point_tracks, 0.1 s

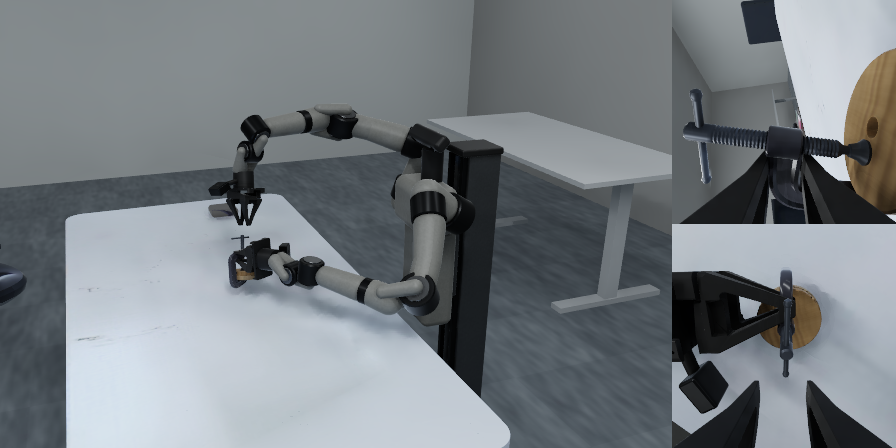R -249 -7 1867, 2 100 6, -79 -3 62, 28. L -263 86 1852, -81 -6 59, 6 98 18, 20. Base. Camera 823, 0 -94 -34
0: (243.4, 177.0, 1.859)
1: (250.9, 221.5, 1.852)
2: (238.3, 221.1, 1.882)
10: (272.0, 259.9, 1.782)
11: (239.1, 263.1, 1.856)
12: (237.8, 248.9, 1.849)
base: (0.000, 0.000, 0.000)

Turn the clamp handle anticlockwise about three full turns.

0: (243.4, 177.1, 1.860)
1: (250.9, 221.5, 1.852)
2: (238.4, 221.1, 1.882)
10: (272.0, 258.8, 1.782)
11: (238.7, 258.2, 1.854)
12: (238.1, 251.0, 1.850)
